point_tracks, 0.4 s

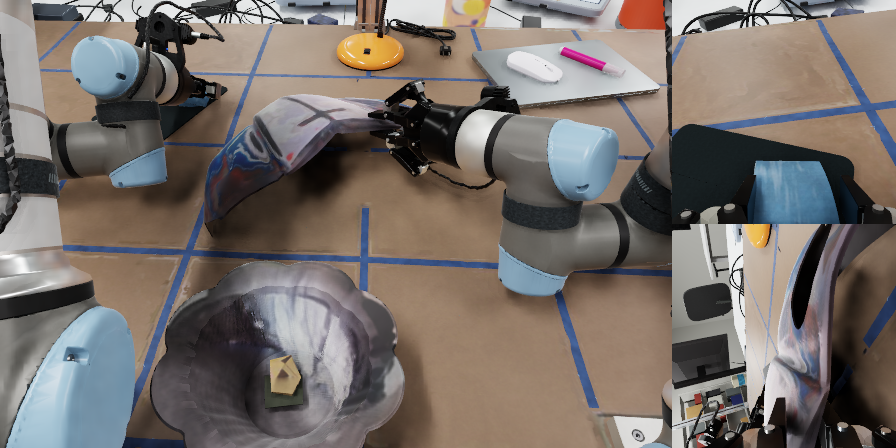R 63 -152 677, -61 -28 74, 14 88 45, 22. L -266 -262 879, 10 -21 97, 98 17 -7, 57. Camera 481, -1 -68 -73
0: (440.9, 133.6, 0.589)
1: (376.7, 108.9, 0.668)
2: (379.4, 136.3, 0.687)
10: (171.0, 83.1, 0.762)
11: (218.4, 92.0, 0.876)
12: (180.2, 86.0, 0.881)

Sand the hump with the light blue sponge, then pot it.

0: (441.4, 134.7, 0.589)
1: (378.0, 117.5, 0.674)
2: (379.3, 130.8, 0.683)
10: (165.8, 83.9, 0.757)
11: (223.7, 97.9, 0.861)
12: (190.5, 85.2, 0.878)
